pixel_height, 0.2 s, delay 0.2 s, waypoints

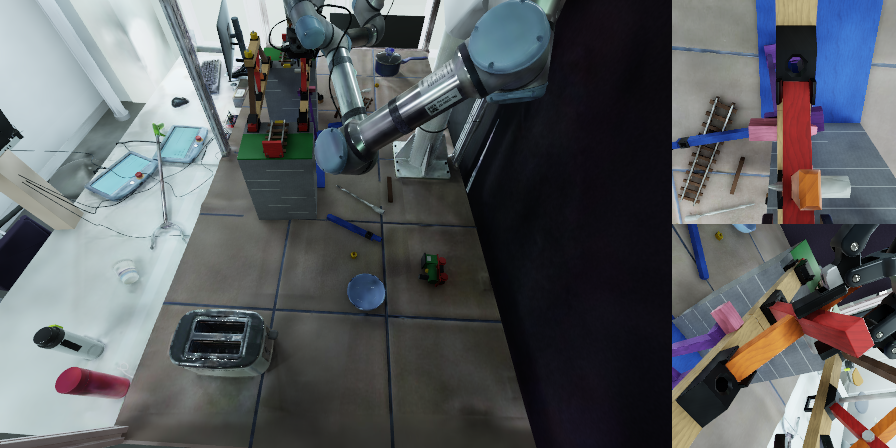R -173 579 1211, -35 50 -79, -48 -82 -31, 26. L -119 558 1140, -1 90 43, -100 0 -3, 34. Camera 1019, 1 82 57, 100 -1 0

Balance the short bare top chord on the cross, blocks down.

R292059441500500500500 L303058483500500500500
